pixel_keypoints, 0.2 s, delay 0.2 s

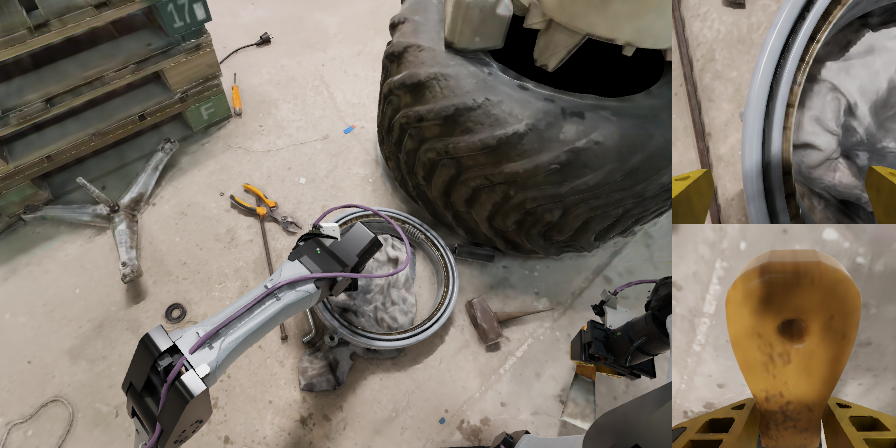R 471 258 683, -9 59 80, 92 35 -16, 32. L -30 102 767, -12 8 99, 99 -2 13, 80. Camera 839, -1 -50 -87

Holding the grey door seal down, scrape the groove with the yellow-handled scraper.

R794686556749712547759718552 L488573512510558509460564514
